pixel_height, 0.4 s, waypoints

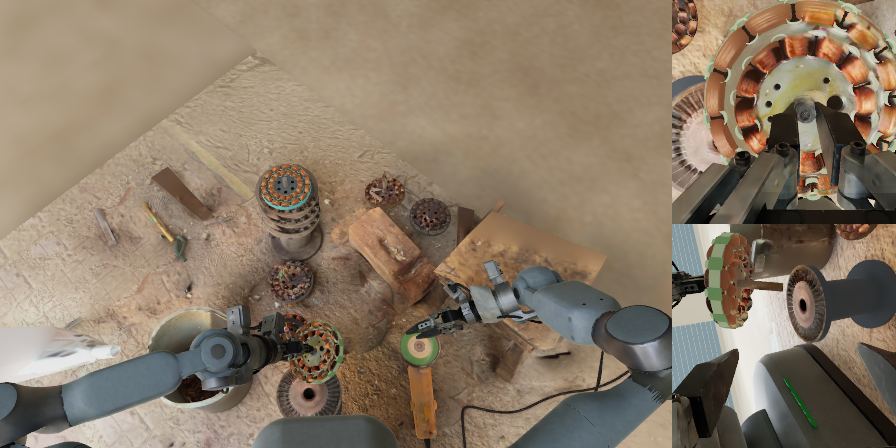R 163 1213 325, -87 42 -24, 41 91 11, 79. L -79 1200 289, 51 83 23, 84 -54 5, 13. Camera 1558, -1 89 45, 100 1 0

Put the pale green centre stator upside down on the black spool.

R415337340499500498501 L308366355500502533487
